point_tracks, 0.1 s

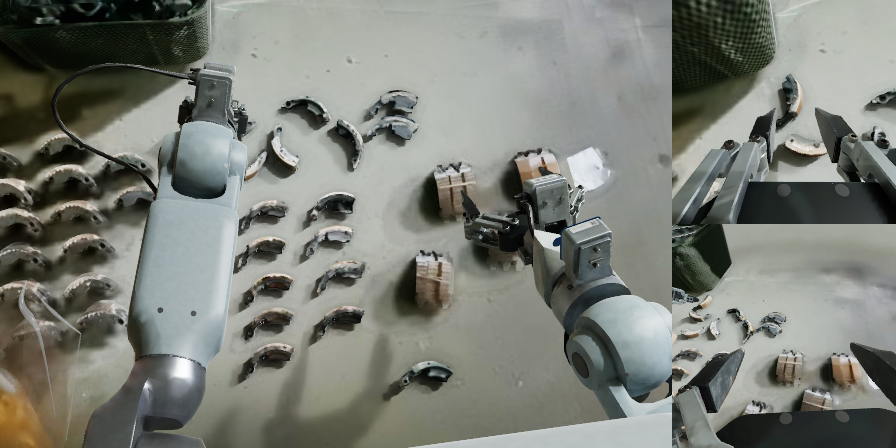R 202 -54 1027, -24 -58 78, 96 -28 9, 101. L -174 -180 1223, -8 -38 92, 98 13 14, 38. Camera 1194, 0 -27 -96
0: (543.1, 237.8, 0.933)
1: (453.9, 193.5, 1.021)
2: (546.6, 166.4, 1.032)
10: (212.5, 122.8, 1.112)
11: (237.1, 103.6, 1.227)
12: (197.2, 97.8, 1.219)

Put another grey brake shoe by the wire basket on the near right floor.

10: (212.2, 123.1, 1.114)
11: (236.9, 104.4, 1.229)
12: (196.3, 98.5, 1.221)
